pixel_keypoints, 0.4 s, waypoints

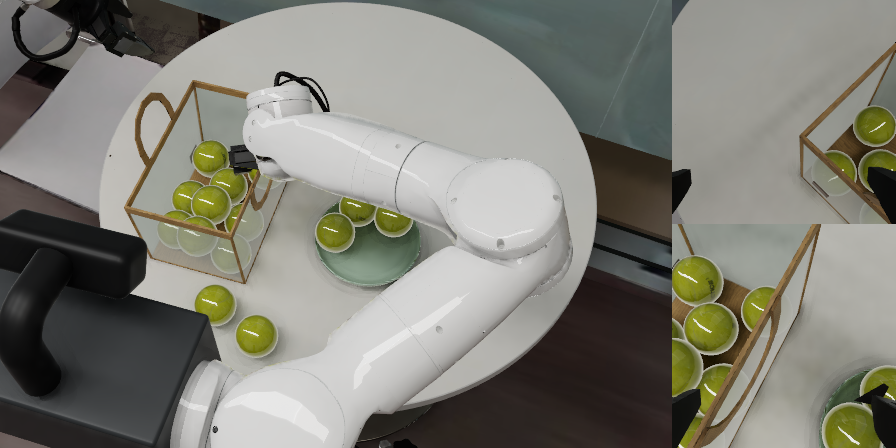R -84 -96 1177, -9 6 99, 99 -13 10, 88. L -313 -297 1206, 51 20 84, 48 74 -47, 87. Camera 1165, 1 -54 -84

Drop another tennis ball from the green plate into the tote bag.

R499473564460495559530486556 L238163500311248499286181501
